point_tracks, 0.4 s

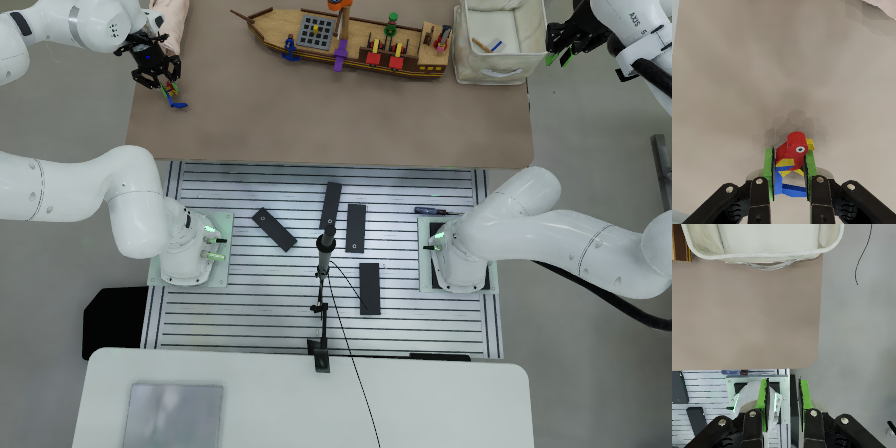R 502 -377 846, -2 24 97, 100 3 1, 29. L -491 -398 1100, 4 40 92, 90 -42 15, 28. Camera 1003, 1 -25 -97
0: (593.6, 16.3, 0.729)
1: (546.6, 57.4, 0.845)
2: (568.0, 58.2, 0.846)
10: (149.4, 56.3, 0.990)
11: (177.4, 86.2, 1.103)
12: (161.8, 92.2, 1.096)

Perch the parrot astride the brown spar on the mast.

0: (593.6, 16.3, 0.729)
1: (546.7, 57.5, 0.845)
2: (567.9, 58.3, 0.846)
10: (170.2, 54.6, 0.944)
11: (195.2, 78.5, 1.062)
12: (188.5, 81.1, 1.063)
